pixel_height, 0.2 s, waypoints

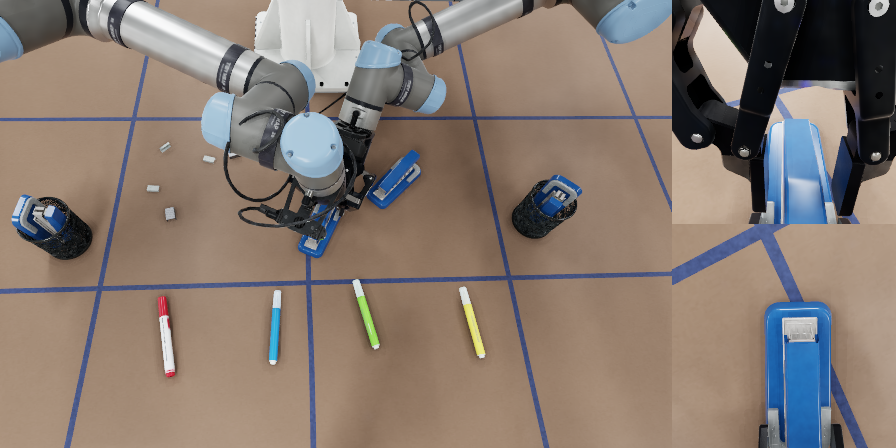R 23 743 397, 11 96 25, -92 0 40, 42. L 25 791 408, -28 71 -65, -92 0 39, 57. Camera 807, 4 91 42, 100 -5 0

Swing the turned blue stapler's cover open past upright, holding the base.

R329199058498497501487 L329206016500500500460
